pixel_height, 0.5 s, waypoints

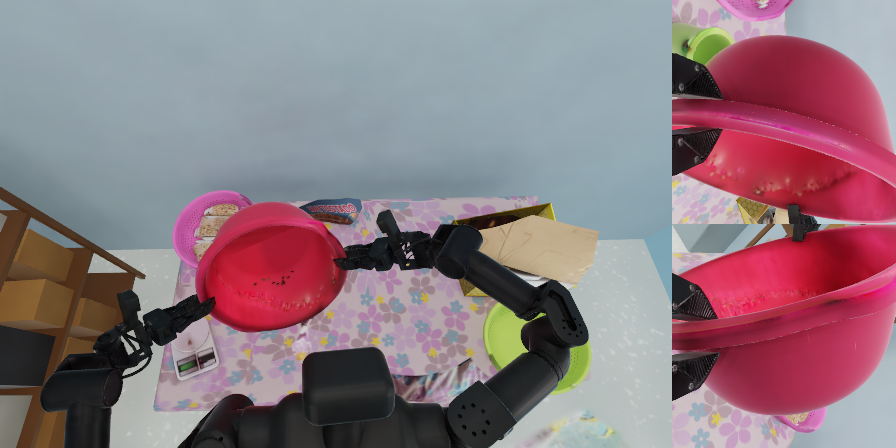R -7 970 359, -87 49 9, 31 39 86, 27. L -372 962 237, 63 49 61, 78 -38 -50, 25. Camera 1370, -2 90 44, 100 2 0

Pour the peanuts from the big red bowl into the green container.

R331250410514499506473 L200294410513498505475
